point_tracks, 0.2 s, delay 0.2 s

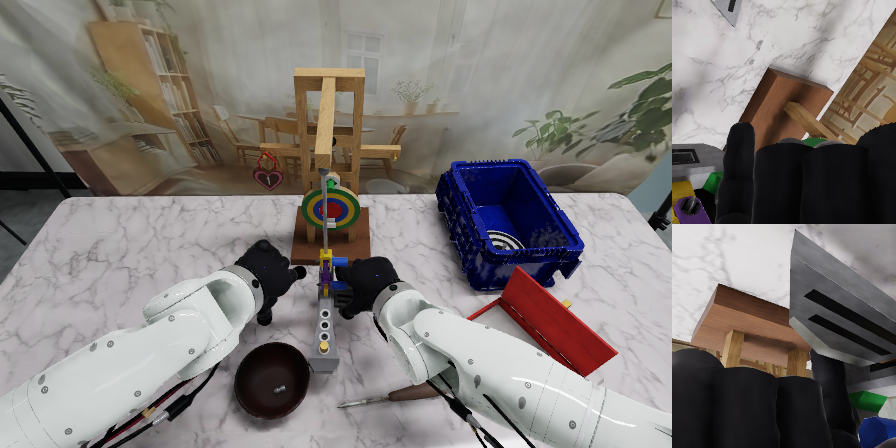R 24 143 725, -51 55 67, 0 77 -64, 46, tips -27 -125 202, -13 -181 197, -30 -138 94, -13 -137 83, 2 -129 80. L -127 125 667, -19 60 77, 31 -71 63, 60, tips -52 129 192, -40 197 189, -29 139 86, -18 136 76, 1 131 70. Camera 708, 0 -68 -73
0: (384.0, 267.6, 0.646)
1: (347.8, 281.1, 0.746)
2: (348.4, 311.0, 0.704)
3: (-0.027, -0.125, 0.202)
4: (-0.013, -0.181, 0.197)
5: (-0.030, -0.138, 0.094)
6: (-0.013, -0.137, 0.083)
7: (0.002, -0.129, 0.080)
10: (269.8, 257.5, 0.574)
11: (275.9, 274.9, 0.692)
12: (257.2, 311.1, 0.642)
13: (-0.052, 0.129, 0.192)
14: (-0.040, 0.197, 0.189)
15: (-0.029, 0.139, 0.086)
16: (-0.018, 0.136, 0.076)
17: (0.001, 0.131, 0.070)

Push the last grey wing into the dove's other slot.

0: (384.0, 267.7, 0.645)
1: (348.0, 291.2, 0.732)
2: (348.1, 300.2, 0.719)
10: (247.2, 261.7, 0.648)
11: (245.0, 281.5, 0.760)
12: (249.7, 317.6, 0.704)
13: (-0.053, 0.128, 0.192)
14: (-0.041, 0.198, 0.189)
